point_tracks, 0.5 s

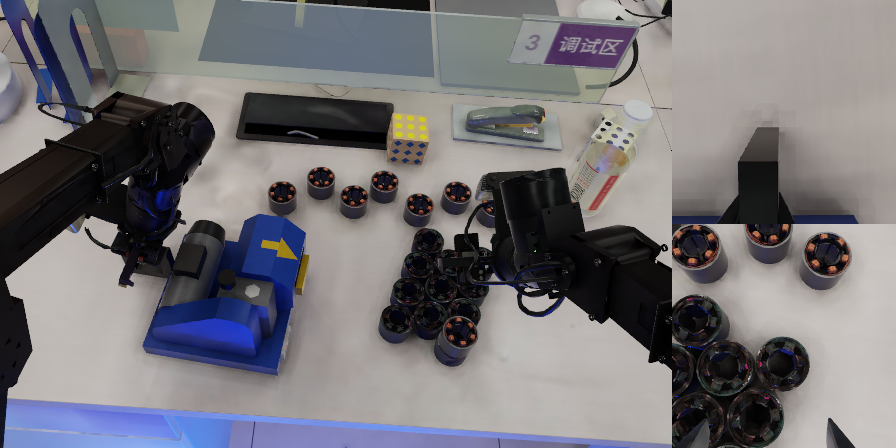R 199 43 729, -4 3 100, 100 -5 4, 55. L -252 37 763, -35 50 79, 16 -80 58, 14. Camera 715, 4 -58 -82
0: (529.3, 261.6, 0.609)
1: (464.5, 259.8, 0.728)
2: (523.8, 256.8, 0.731)
10: (153.9, 204.3, 0.668)
11: (149.1, 241.6, 0.773)
12: (140.0, 263.1, 0.753)

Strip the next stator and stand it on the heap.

0: (568.3, 179.0, 0.702)
1: (489.7, 211.1, 0.801)
2: (528.5, 187.2, 0.828)
10: (159.8, 207.2, 0.669)
11: (156.4, 250.3, 0.771)
12: (150.9, 262.8, 0.759)
